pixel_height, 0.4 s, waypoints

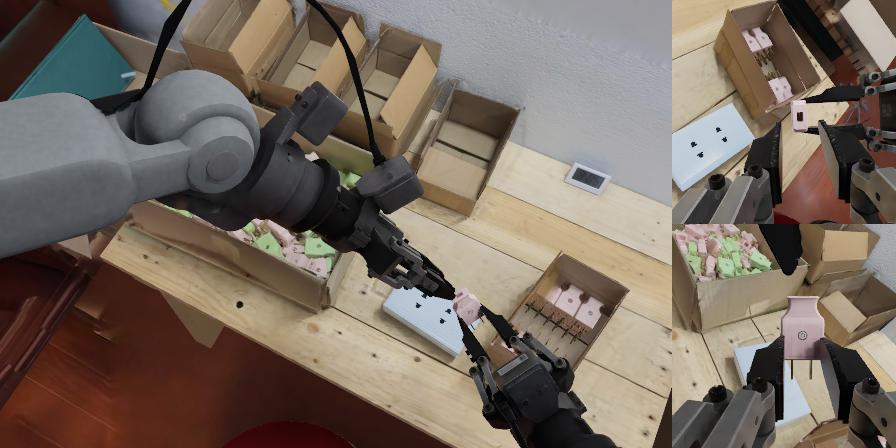R 145 676 205, -35 42 84, 83 -28 48, 25. L 107 641 228, 72 66 -21, 28 -55 -79, 24. Camera 837, 0 91 42, 100 0 0

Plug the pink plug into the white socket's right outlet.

R474317162500500500475 L462305168500500501499
